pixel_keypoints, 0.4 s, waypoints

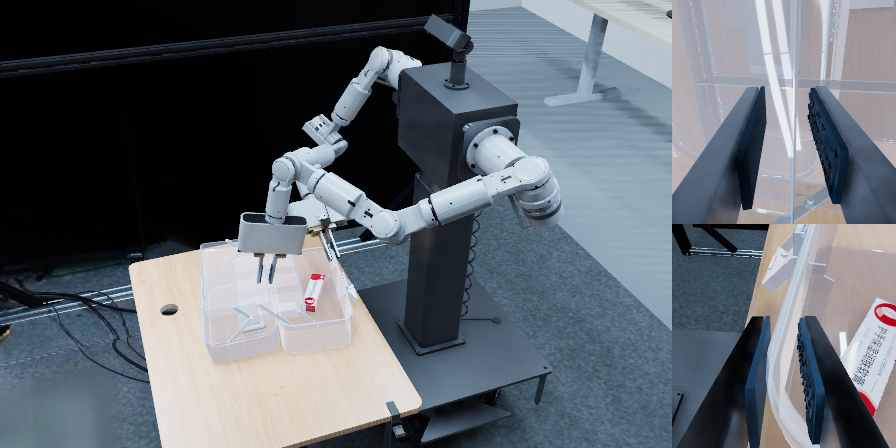R -8 90 1965, 34 87 -37, -91 21 -35, 13. L -181 137 1759, -19 83 53, 96 5 26, 21. Camera 1279, 0 -83 -56

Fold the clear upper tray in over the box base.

R483493500500546499494548501 L436524501434582499426581502
